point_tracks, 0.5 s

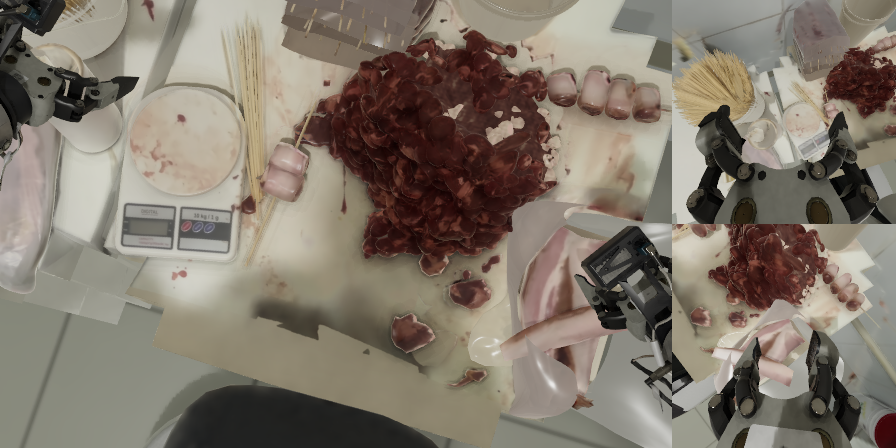R 315 45 1075, -38 -49 79, 79 -61 0, 66. L -261 -183 941, 41 -57 71, 84 53 -6, 121. Camera 1222, 0 -17 -99
0: (672.4, 320.3, 0.980)
1: (574.9, 284.7, 1.074)
2: (632.7, 239.6, 1.075)
10: (4.4, 101.4, 0.856)
11: (139.3, 81.5, 0.937)
12: (26.3, 10.3, 0.946)

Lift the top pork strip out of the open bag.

0: (700.8, 313.3, 0.991)
1: (600.4, 318.4, 1.088)
2: (629.7, 253.2, 1.093)
